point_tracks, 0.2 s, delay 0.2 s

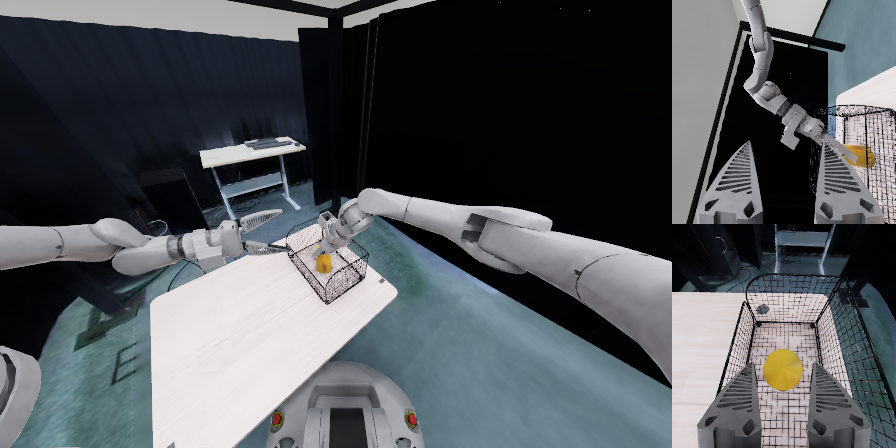R -54 122 804, -32 44 84, 77 -39 50, 99. L -166 22 572, 92 -16 35, -2 89 46, 119. Base. Camera 694, 0 -79 -62
0: (332.0, 242.6, 0.703)
1: (311.8, 259.3, 0.774)
2: (334.3, 246.2, 0.834)
10: (237.9, 238.7, 0.530)
11: (283.9, 250.1, 0.604)
12: (278.8, 210.5, 0.540)
base: (0.000, 0.000, 0.000)

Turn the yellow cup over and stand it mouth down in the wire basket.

0: (333.9, 240.3, 0.682)
1: (312.9, 257.6, 0.753)
2: (336.0, 244.3, 0.813)
10: (237.9, 238.7, 0.530)
11: (283.9, 250.2, 0.605)
12: (278.8, 210.2, 0.540)
base: (0.000, 0.000, 0.001)
